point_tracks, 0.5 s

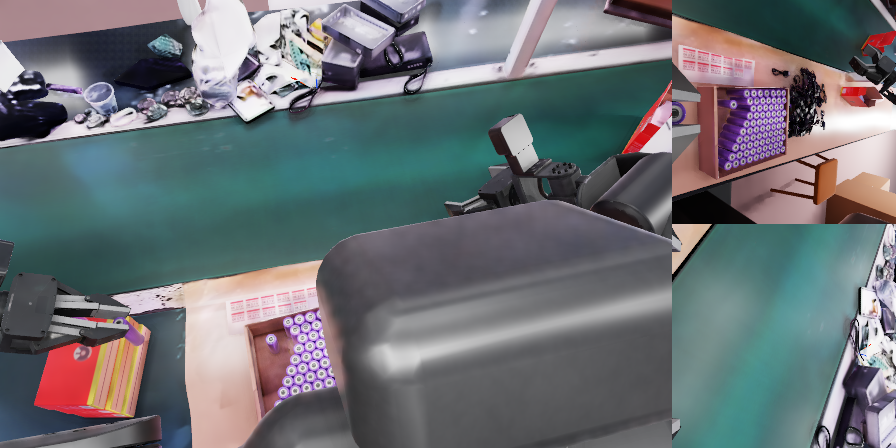R 227 -59 837, -46 -12 88, 76 -56 33, 107. L -287 127 617, 81 21 54, 16 81 -56, 18. Camera 852, 0 -49 -87
0: (519.1, 194.7, 0.732)
1: (439.9, 210.4, 0.817)
2: (488.1, 171.6, 0.858)
10: (5.2, 311.2, 0.551)
11: (113.7, 335.5, 0.606)
12: (116.6, 308.5, 0.627)

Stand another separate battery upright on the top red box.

0: (519.0, 194.7, 0.732)
1: (439.9, 210.4, 0.817)
2: (488.0, 171.5, 0.858)
10: (-20.7, 309.6, 0.542)
11: (92.6, 330.2, 0.601)
12: (95.0, 307.8, 0.618)
